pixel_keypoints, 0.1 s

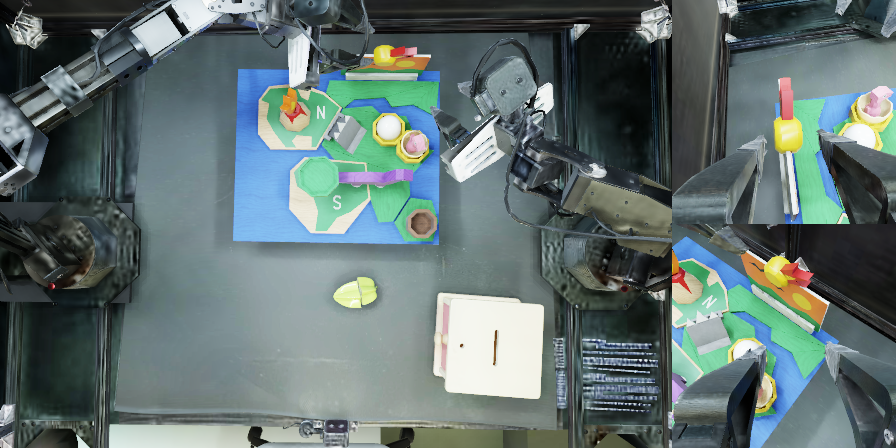R 155 -168 627, -50 -60 62, 78 -63 1, 41. L 41 -251 647, 89 5 46, -6 100 0, 35. Camera 861, -2 -5 -100

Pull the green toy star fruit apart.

R677382500595339500631294500 L448200496527258496528204496
